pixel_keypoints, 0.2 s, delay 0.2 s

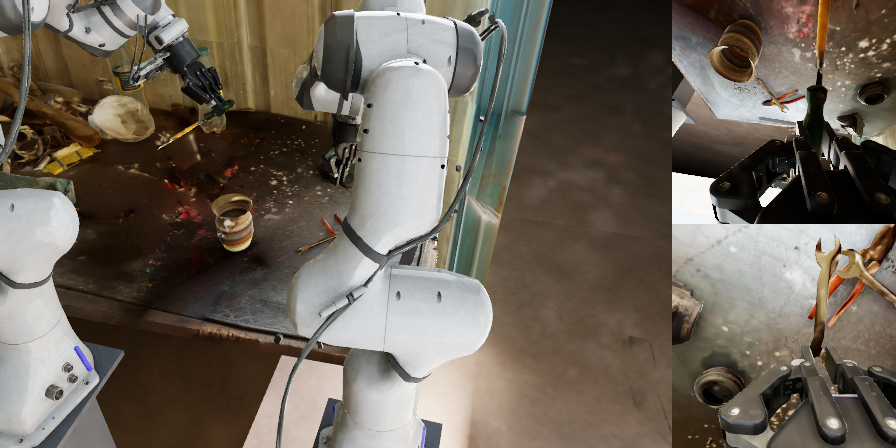R 5 -109 1401, -16 77 62, -62 41 -67, 21. L -261 -262 1342, 57 77 29, 25 -50 83, 20. Camera 897, 0 -78 -62

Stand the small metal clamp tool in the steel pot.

R490339429462395423459399430 L352261500387326494384330506
